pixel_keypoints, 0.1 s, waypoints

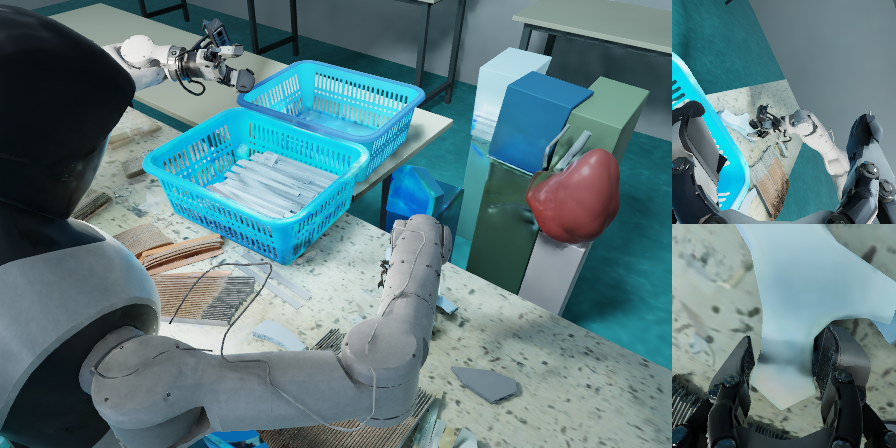R 156 167 1113, 2 53 85, 99 8 -7, 54. L -201 -360 1155, 99 7 -8, -5 -35 -94, 102. Camera 888, 0 -77 -64

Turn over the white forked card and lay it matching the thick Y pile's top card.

R577578502558612502584615503 L363263499407238497419292502
